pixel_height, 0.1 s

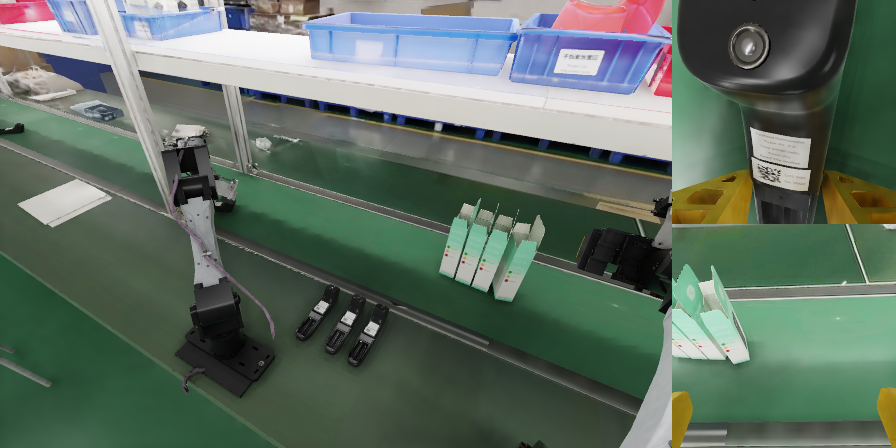R 432 330 339, 39 55 74, 88 2 -48, 94. L -423 615 920, -8 96 25, -8 25 -97, 34. Camera 636, 0 61 80, 100 0 0

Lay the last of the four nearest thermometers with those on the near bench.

R637263307 L211205018500500500518
